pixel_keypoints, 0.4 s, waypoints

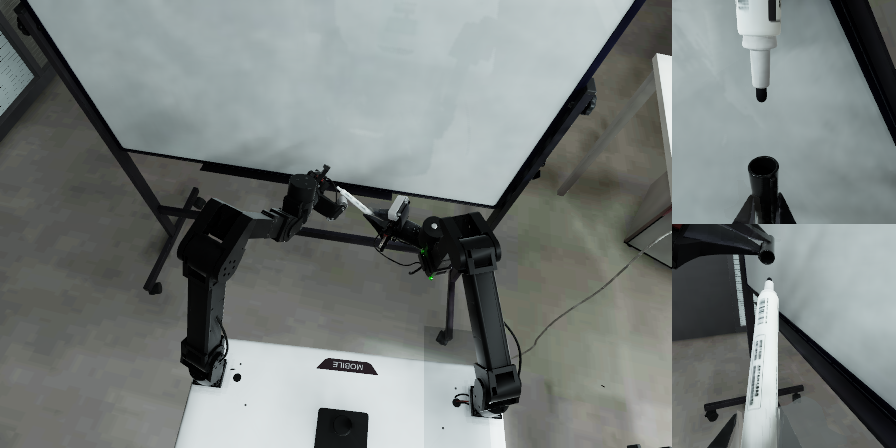R 91 -30 1151, -87 -44 22, 48 -74 47, 15. L -49 -128 1108, 24 -56 79, -56 59 59, 12. Camera 980, 2 -51 -86

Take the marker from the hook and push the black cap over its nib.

R571512500531488503534480497 L475469506486439503490431508
